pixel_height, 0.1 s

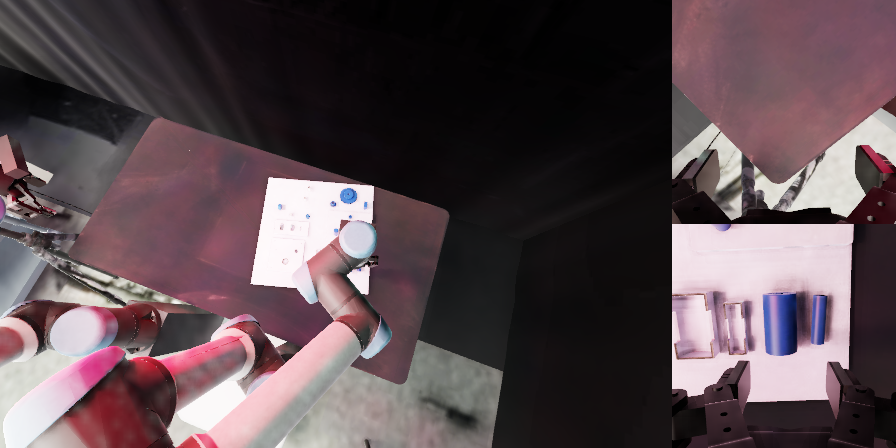R 47 853 152, 0 100 1, 99 0 -14, 48. L -723 678 282, 0 100 0, 51 0 -86, 85. Camera 976, 0 95 30, 100 0 0

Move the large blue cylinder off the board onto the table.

R351263119500500501499 L045198298500500500500
